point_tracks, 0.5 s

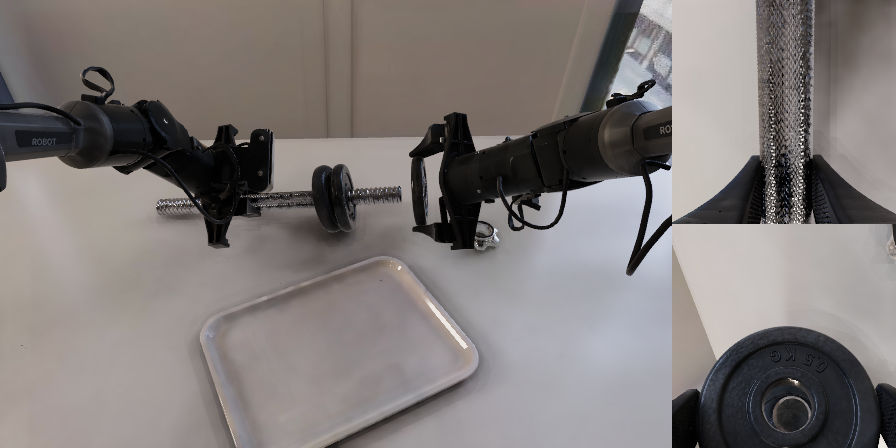R 116 -44 661, -48 10 87, 3 99 -10, 94. L -120 -31 709, 35 27 89, -2 96 -29, 25. Camera 460, -2 -77 -64
0: (490.9, 174.0, 0.556)
1: (421.2, 148.8, 0.666)
2: (425.3, 233.9, 0.655)
10: (201.3, 170.8, 0.601)
11: (250.5, 217.0, 0.702)
12: (252.5, 187.3, 0.715)

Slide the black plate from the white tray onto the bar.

0: (472.8, 174.9, 0.562)
1: (407.2, 161.0, 0.672)
2: (410.3, 227.0, 0.661)
10: (203.9, 170.4, 0.600)
11: (253.3, 209.4, 0.704)
12: (254.5, 196.1, 0.710)
